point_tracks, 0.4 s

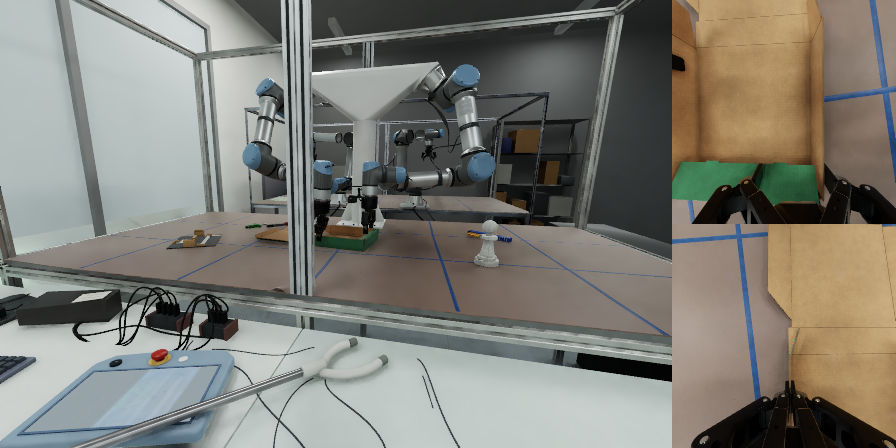R -72 61 1230, -7 95 30, 39 -25 89, 4. L 150 42 1339, -2 99 13, 39 -11 91, 88. Camera 341, 0 -98 -20
0: (320.7, 211.1, 1.194)
1: (317.9, 238.9, 1.219)
2: (320.4, 237.3, 1.241)
10: (369.2, 207.3, 1.323)
11: (371.3, 231.3, 1.388)
12: (364.7, 234.6, 1.290)

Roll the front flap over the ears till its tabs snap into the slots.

0: (320.7, 211.1, 1.194)
1: (318.2, 238.8, 1.221)
2: (320.2, 237.4, 1.239)
10: (369.8, 207.2, 1.318)
11: (372.6, 231.0, 1.385)
12: (365.0, 234.7, 1.289)
